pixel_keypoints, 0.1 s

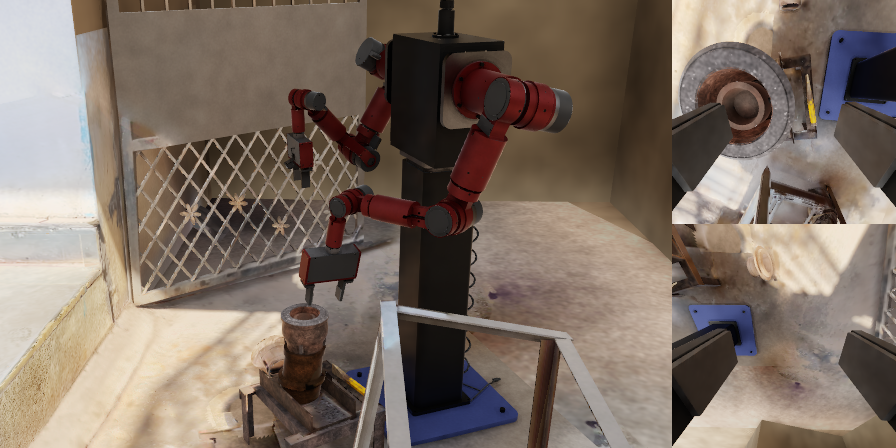R -115 -147 2384, 4 93 36, -34 -33 88, 78. L -31 194 1912, -15 86 49, 90 -8 42, 78. Camera 1308, 0 -94 -34

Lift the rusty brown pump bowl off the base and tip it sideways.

R464382500470440502462430498 L495556501502610499475614503
